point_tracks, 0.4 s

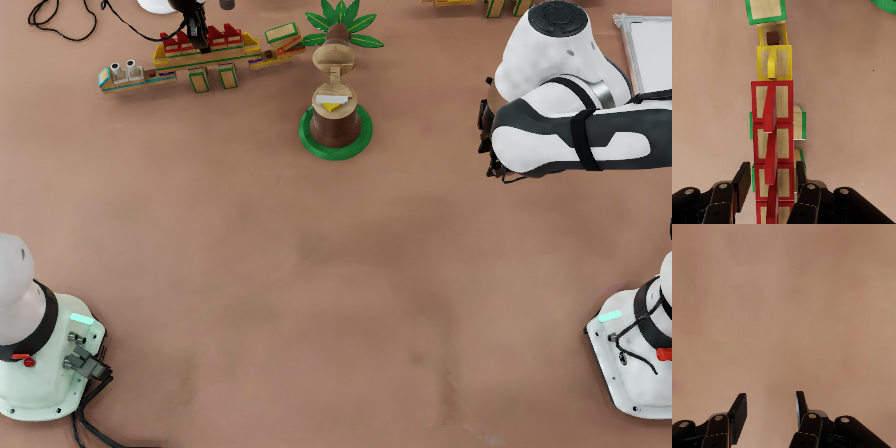R 270 -113 1008, 2 40 92, 19 90 -39, 46. L -272 -378 1177, 4 40 92, 16 90 -40, 42. Camera 1048, -2 -40 -92
0: (506.3, 122.1, 0.898)
1: (483.5, 144.5, 1.021)
2: (494.5, 176.5, 0.995)
10: (187.6, -3.9, 1.067)
11: (205.0, 52.3, 1.165)
12: (203.1, 29.1, 1.190)

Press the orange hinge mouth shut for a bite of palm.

0: (506.4, 122.0, 0.898)
1: (483.7, 144.5, 1.021)
2: (494.6, 176.3, 0.995)
10: (196.0, -27.2, 1.023)
11: (215.6, 32.7, 1.121)
12: (212.6, 9.0, 1.145)
